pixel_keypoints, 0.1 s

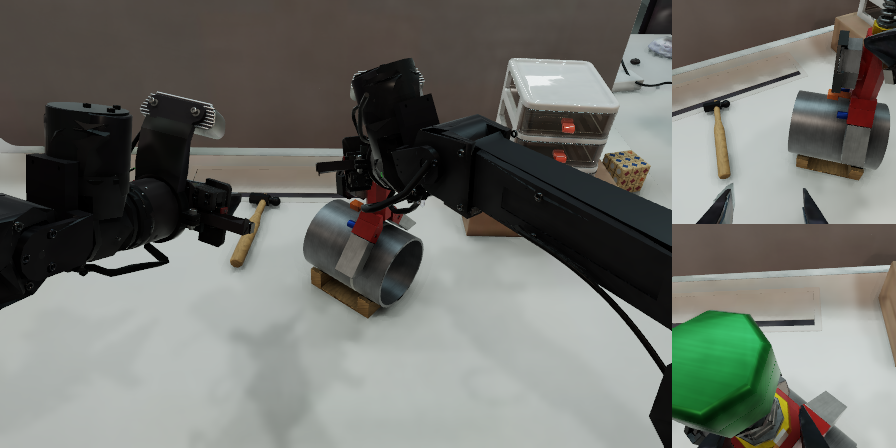R 56 -82 684, -6 -14 99, 100 -7 5, 32. L -124 -31 585, 39 -19 90, 90 27 -33, 34. Camera 606, 0 -77 -63

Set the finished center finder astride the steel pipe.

R563405498539399500555398497 L306487500404466501366449499
